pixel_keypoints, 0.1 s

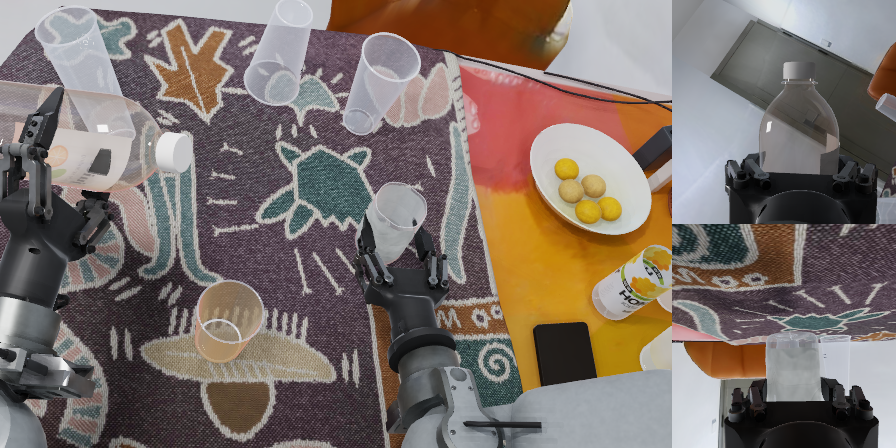R 66 -1 917, -12 -74 66, -96 -7 -26, 62. L -219 -89 670, 18 -91 38, 25 41 88, 82. Camera 845, 27 -47 -84

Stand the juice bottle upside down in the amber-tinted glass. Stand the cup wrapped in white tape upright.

R569622507582499501522492502 L210540502278390498222304501
